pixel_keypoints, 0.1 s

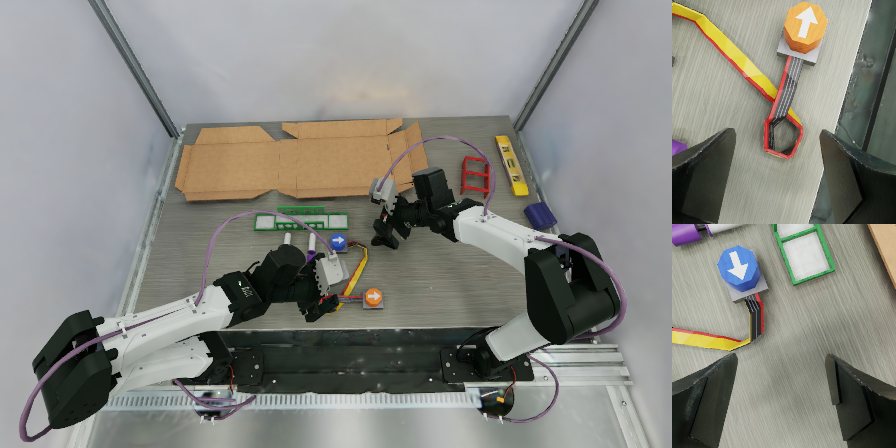R 111 9 876, -73 8 68, 34 -82 46, 71. L -16 162 801, 76 11 64, 28 83 -49, 70. Camera 853, -2 -50 -87

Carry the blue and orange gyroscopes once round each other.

R571494504526533486531483495 L464596493514631481505572488
